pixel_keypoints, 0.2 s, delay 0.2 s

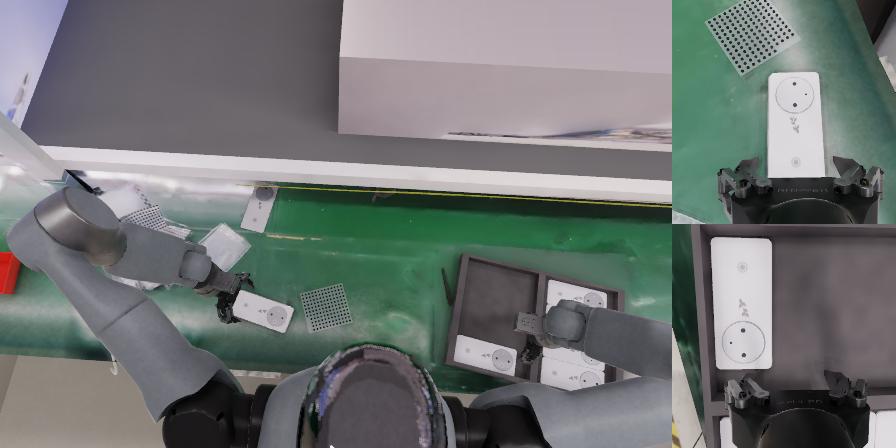R 490 309 1237, 2 33 94, 25 -92 32, 81. L -241 220 1267, 29 45 85, -32 88 -35, 93. Camera 1279, 1 -38 -92

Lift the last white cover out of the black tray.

R705668499681699501684647499 L388596482401650482418587485
